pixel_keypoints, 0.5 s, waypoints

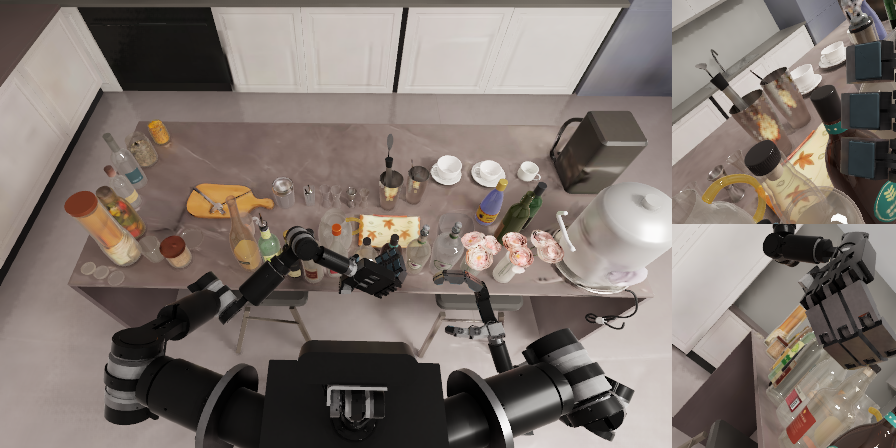R 328 267 1188, -95 27 14, 15 80 -58, 114, tips -112 -43 143, -161 -173 131, -135 -194 130, -108 -212 122. L 102 111 1291, -5 -69 72, 100 -3 5, 59, tips -113 60 135, -119 126 139, -95 145 135, -71 165 128. Camera 1364, -1 -55 -83

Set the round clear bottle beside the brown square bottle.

R649618500602605498616663502t500499500i500500500m500500500r500500500 L511634437519583441497584441t500500500i500500500m500499500r500500500
